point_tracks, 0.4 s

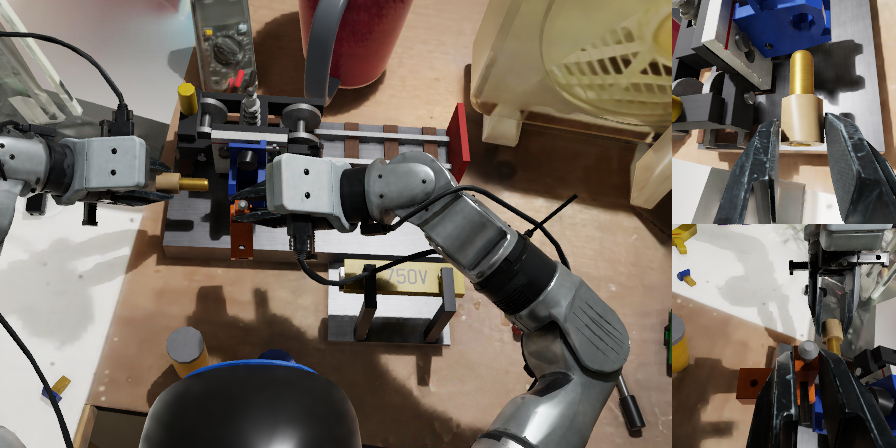R -89 -15 630, -94 9 34, -5 -99 14, 12. L -187 -44 709, 68 7 73, 0 99 -10, 22. Camera 716, 9 -46 -88
0: (362.1, 194.9, 0.590)
1: (243.1, 224.7, 0.628)
2: (242.2, 191.8, 0.633)
10: (50.9, 167.7, 0.622)
11: (161.6, 202.4, 0.707)
12: (162.7, 163.8, 0.711)

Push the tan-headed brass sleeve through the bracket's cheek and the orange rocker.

0: (353.6, 193.8, 0.592)
1: (239.0, 218.0, 0.638)
2: (238.7, 197.7, 0.641)
10: (54.3, 164.4, 0.618)
11: (166.4, 188.9, 0.703)
12: (167.0, 170.3, 0.705)
